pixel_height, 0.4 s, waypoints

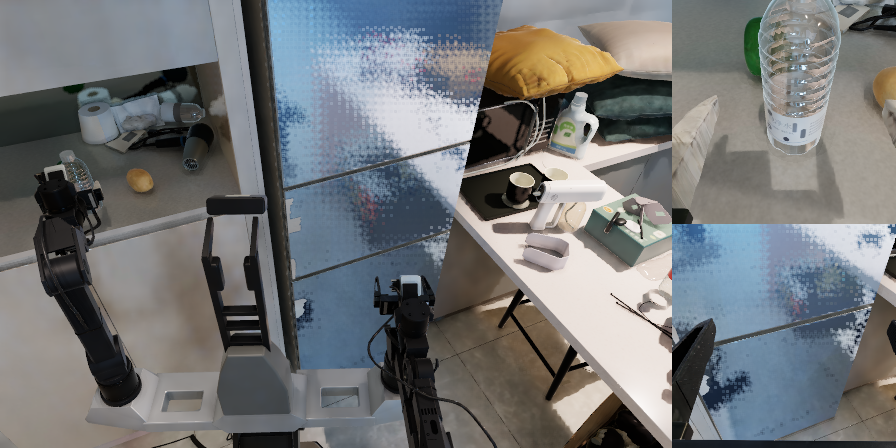R 150 853 730, -3 5 100, 100 1 3, 101. L -646 738 925, -37 16 91, 93 0 38, 101. Camera 1118, 0 68 74, 100 0 0

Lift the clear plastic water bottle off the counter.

L077175366500501499500
